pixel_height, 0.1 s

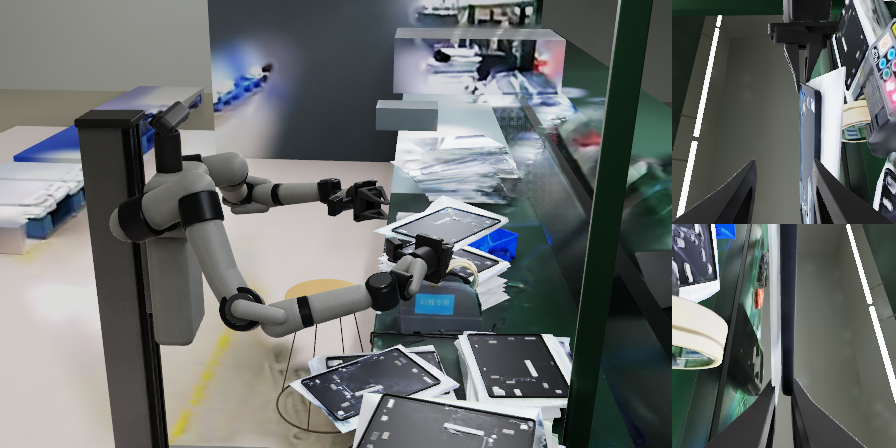R 254 641 1600, 64 1 76, 1 -100 1, 9. L 121 612 1774, 55 1 -83, -1 100 1, 35. Base. Camera 861, 0 34 94, 100 0 0

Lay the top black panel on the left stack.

R451248218500500500491 L385210250500500500501 B500500500
